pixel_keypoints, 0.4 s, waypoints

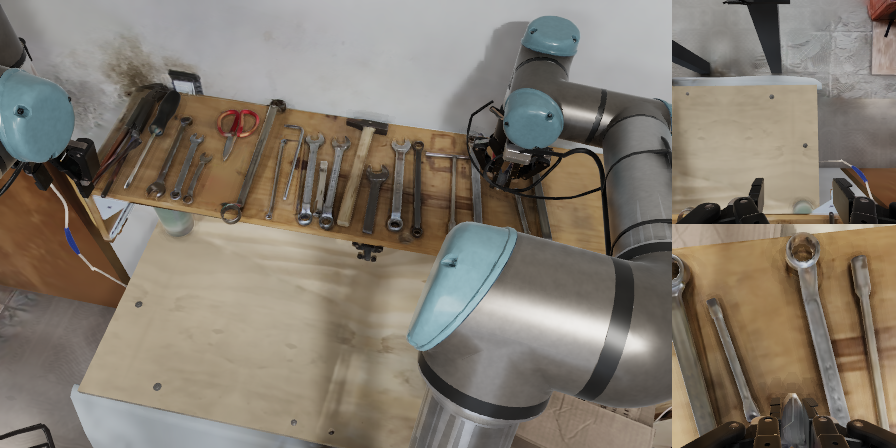R 304 -78 1024, 0 60 80, -95 -25 19, 20. L -385 -55 794, 0 59 81, -98 -17 12, 60. Camera 1085, 0 -60 -80

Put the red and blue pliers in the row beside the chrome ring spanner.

R678376512676450509648440512 L195351500208436500257449500
